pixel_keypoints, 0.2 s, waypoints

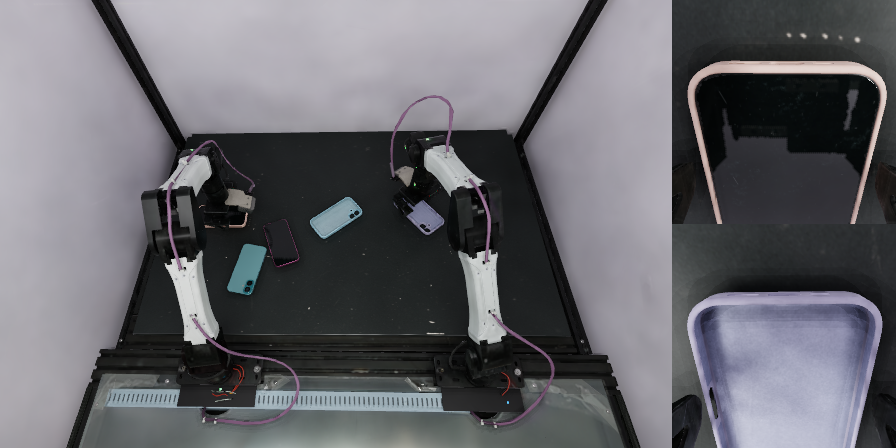R 236 -55 1102, 2 52 85, 80 -52 30, 93. L -326 -30 1105, 3 51 86, -2 86 -51, 93. Camera 940, -3 -52 -86

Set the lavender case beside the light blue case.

R585436499567484503589461496 L380450500389511497395461502
